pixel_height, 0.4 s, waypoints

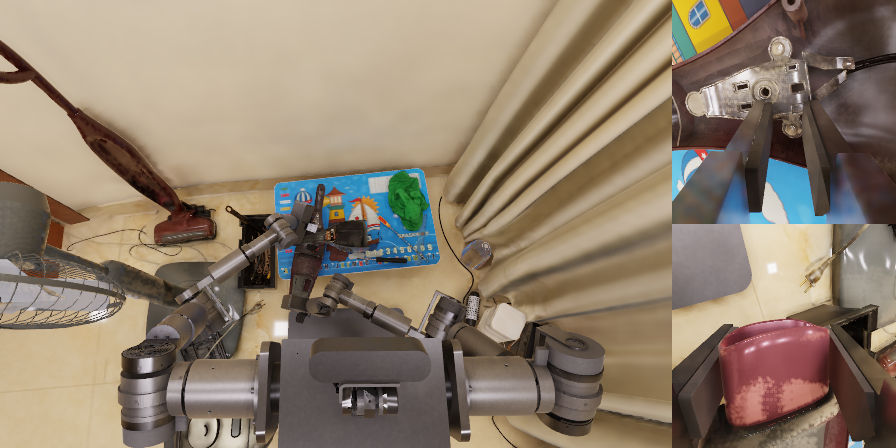R -146 1431 163, -41 91 7, -90 -41 16, 37. L -95 1401 466, 33 91 26, -35 37 -86, 13. Camera 1448, 0 95 32, 100 0 0

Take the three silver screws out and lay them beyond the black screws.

R297308015500500499497 L311225047499500500487
